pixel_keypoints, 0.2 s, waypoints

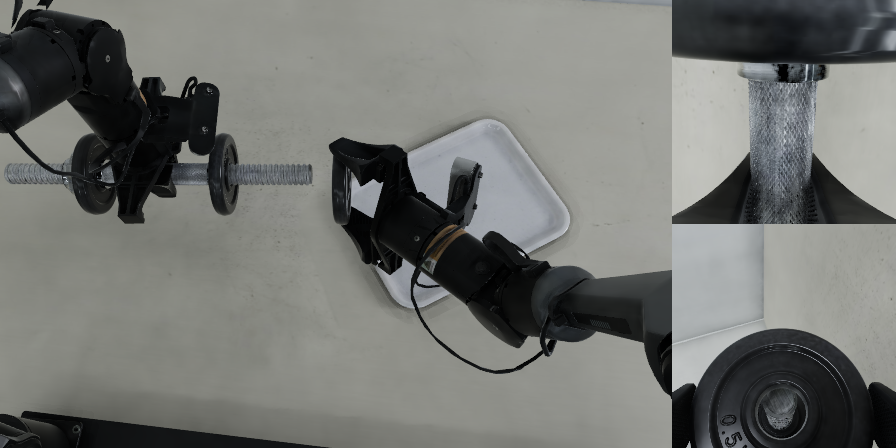R 12 -45 645, -67 -51 54, 5 69 72, 94. L -196 -53 672, 7 39 92, -2 92 -39, 23. Camera 708, 0 -39 -92

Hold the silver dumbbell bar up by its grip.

R590514487507387503508459461 L277310443326403466328378451
